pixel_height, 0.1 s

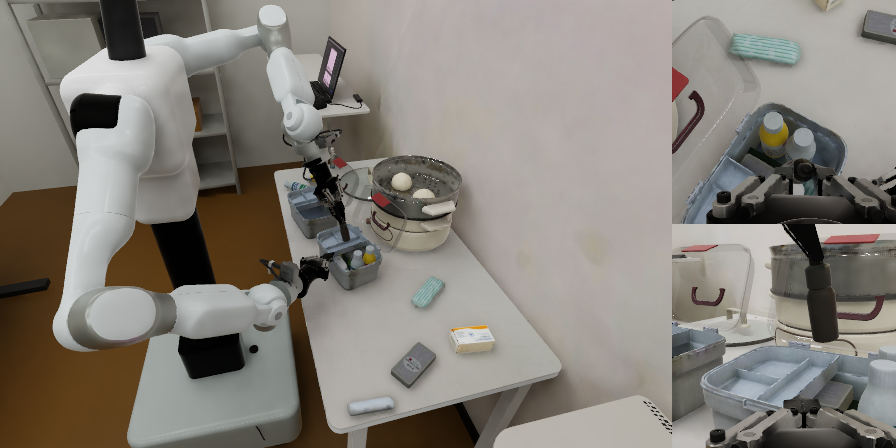R -10 725 829, 50 20 84, 86 0 -51, 0. L 16 609 847, 39 88 -28, -52 -4 -85, 18. Camera 822, 0 59 80, 100 0 0

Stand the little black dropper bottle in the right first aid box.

R333255095499500501500 L344225206494472508485
